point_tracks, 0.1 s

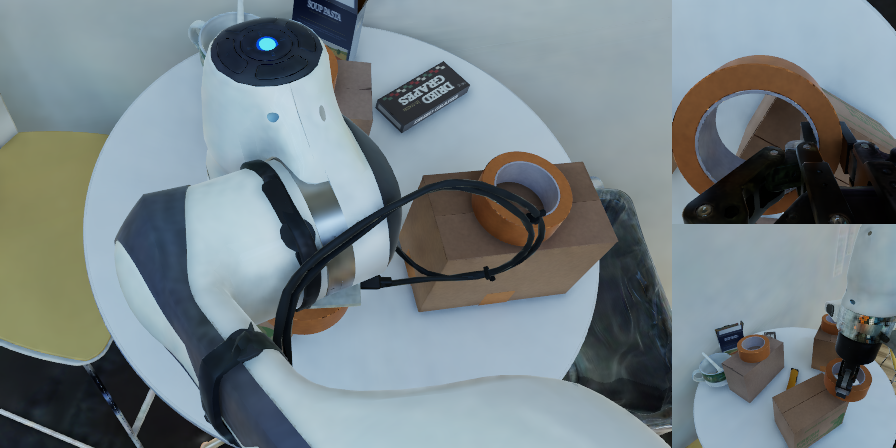R -80 57 705, -10 49 87, -99 2 -13, 19. Camera 824, 12 -51 -85
0: (261.7, 222.2, 0.601)
1: (279.7, 277.0, 0.708)
2: (242.4, 278.3, 0.702)

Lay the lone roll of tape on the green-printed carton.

0: (223.3, 183.7, 0.617)
1: (235.5, 245.5, 0.721)
2: (216.7, 245.7, 0.718)
